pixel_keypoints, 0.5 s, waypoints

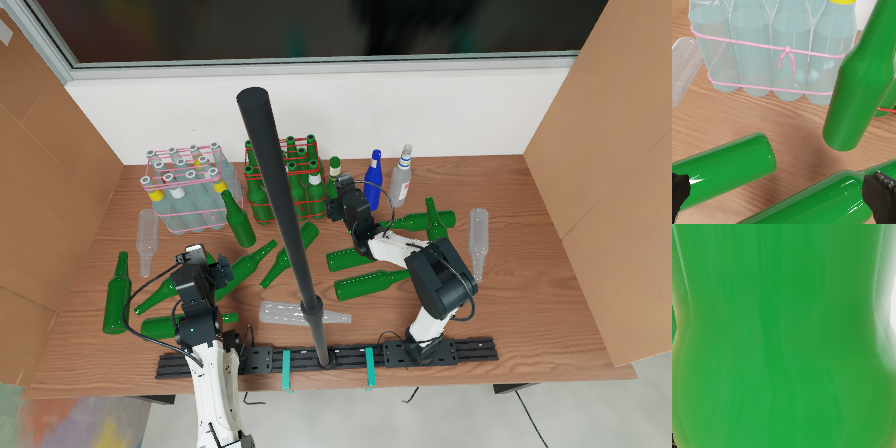R 5 -94 1009, -32 -63 71, 94 -32 14, 66. L -352 103 888, -31 -47 82, 94 -29 19, 90. Camera 1008, -1 -55 -84

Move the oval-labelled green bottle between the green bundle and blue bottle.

R517470568502438571516435562 L367601500390548501345568499
